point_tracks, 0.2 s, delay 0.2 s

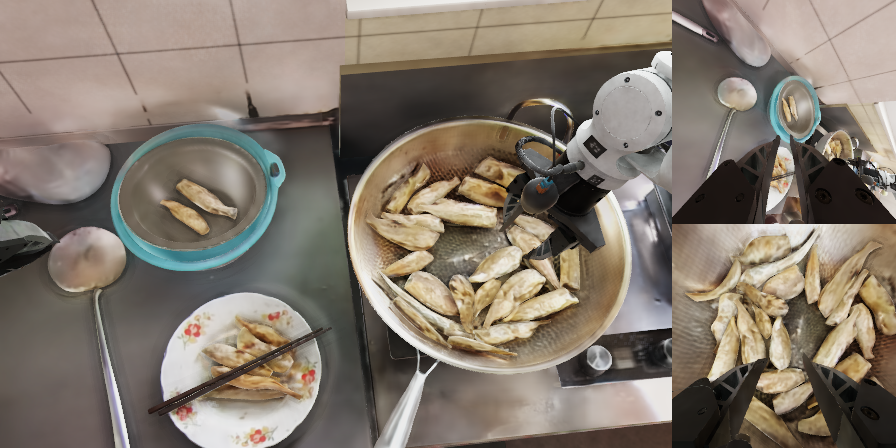R 242 22 805, -30 55 78, -46 -80 39, 51. L -303 21 622, 36 -12 93, 63 -70 -34, 18. Camera 801, 0 -44 -90
0: (570.8, 186.8, 0.711)
1: (532.0, 262.5, 0.791)
2: (501.7, 219.7, 0.818)
10: (-71.7, 265.9, 0.511)
11: (51.3, 231.4, 0.615)
12: (34.4, 256.4, 0.628)

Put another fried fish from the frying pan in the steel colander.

0: (566.0, 194.3, 0.718)
1: (526.4, 266.8, 0.798)
2: (498.8, 226.4, 0.824)
10: (-71.7, 265.9, 0.511)
11: (51.1, 231.4, 0.615)
12: (34.4, 256.1, 0.628)
